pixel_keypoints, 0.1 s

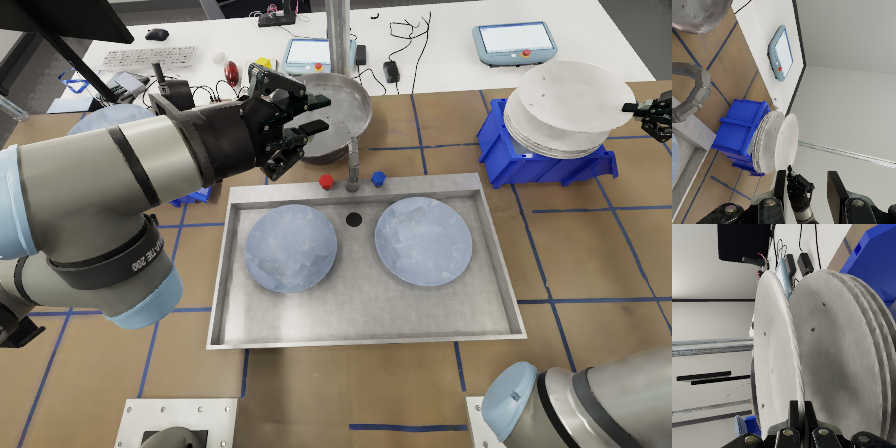R 624 -243 567, -76 -33 55, 32 54 77, 6. L -22 -145 353, 74 -44 51, 11 -67 -74, 31. Camera 687, -6 -41 -91

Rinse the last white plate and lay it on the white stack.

R864345519789330522784341512 L399374500484304495482365504
